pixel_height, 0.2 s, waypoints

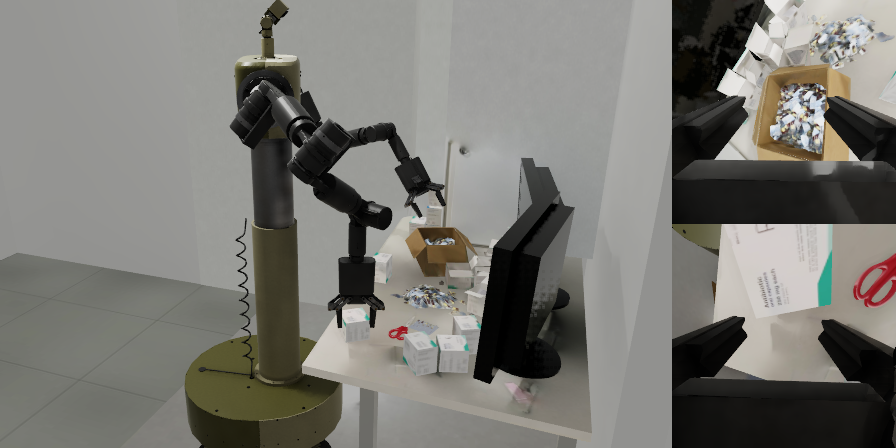R 55 829 1451, 0 100 1, 100 0 3, 76. L 341 681 1990, 44 76 -48, -90 41 -17, 78. Base. Camera 888, 0 34 94, 100 0 0

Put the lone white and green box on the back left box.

R358331043500501499501 L433212207500500500500 B500500500
